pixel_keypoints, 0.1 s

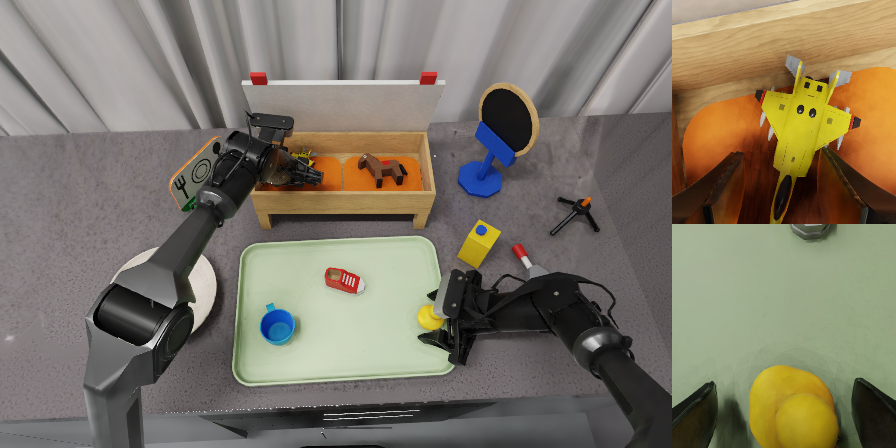R 164 160 718, -62 23 75, 32 -80 51, 71. L -89 -98 808, 14 -2 99, 97 21 -13, 39. Camera 722, -1 -53 -85

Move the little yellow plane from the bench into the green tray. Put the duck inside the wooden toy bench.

R656630502589671507600603501 L436411496468423496442415496
